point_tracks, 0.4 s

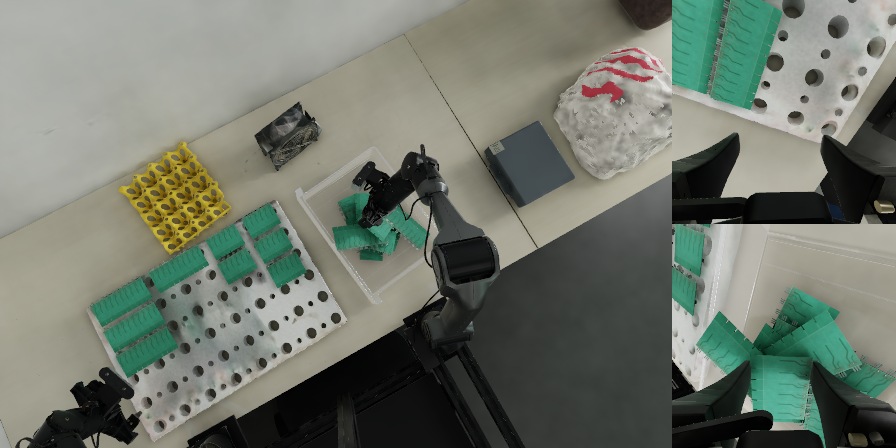R 83 -23 1055, -41 42 81, 50 -64 58, 59. L -472 394 931, 0 17 99, 78 62 -11, 82. Camera 1111, 0 -15 -99
0: (394.3, 191.4, 0.957)
1: (362.0, 224.9, 1.032)
2: (376.4, 204.8, 1.078)
10: (90.1, 419.0, 0.813)
11: (138.3, 418.8, 0.926)
12: (104.9, 388.0, 0.937)

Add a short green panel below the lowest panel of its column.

0: (394.5, 191.8, 0.953)
1: (363.0, 224.2, 1.029)
2: (375.2, 206.8, 1.070)
10: (90.1, 418.9, 0.813)
11: (138.2, 418.8, 0.926)
12: (104.9, 387.9, 0.937)
